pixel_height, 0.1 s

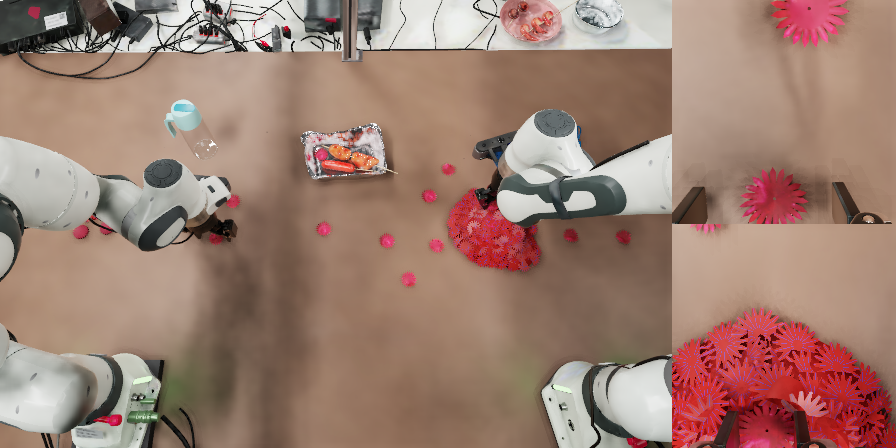R 372 1007 447, 0 100 0, 96 0 29, 35. L -344 1060 381, -1 100 -1, 99 0 -10, 76. Camera 1070, -2 93 36, 100 2 0

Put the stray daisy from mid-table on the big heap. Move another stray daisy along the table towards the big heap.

R492202062500500500465 L215236012500500500496
